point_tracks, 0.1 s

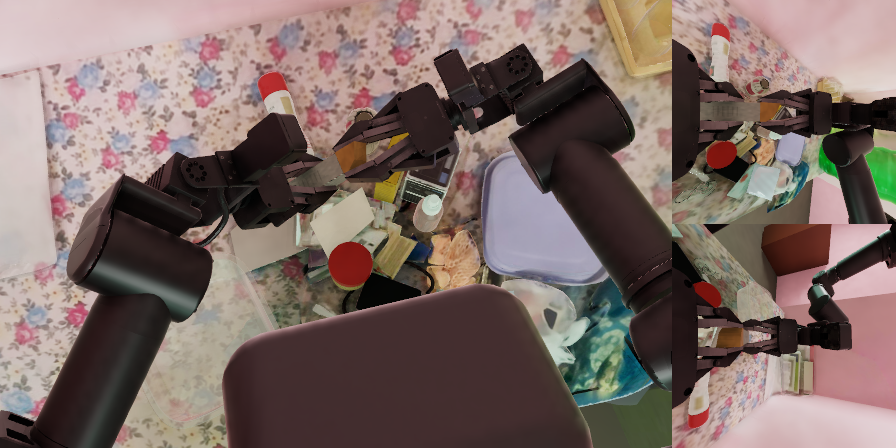R 19 -75 968, -90 42 16, -37 -90 24, 27. L -23 -52 990, 69 -11 72, 38 89 -23, 27. Camera 1088, 0 -25 -97
0: (445.9, 115.8, 0.949)
1: (360.2, 178.2, 0.963)
2: (344.9, 142.7, 0.974)
10: (240.3, 188.7, 0.903)
11: (324.3, 198.4, 0.984)
12: (309.6, 164.0, 0.995)

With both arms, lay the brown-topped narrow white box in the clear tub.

0: (443.5, 117.5, 0.949)
1: (353.4, 169.5, 0.965)
2: (346.9, 154.6, 0.970)
10: (237.3, 189.2, 0.903)
11: (317.4, 188.9, 0.987)
12: (311.2, 174.3, 0.992)
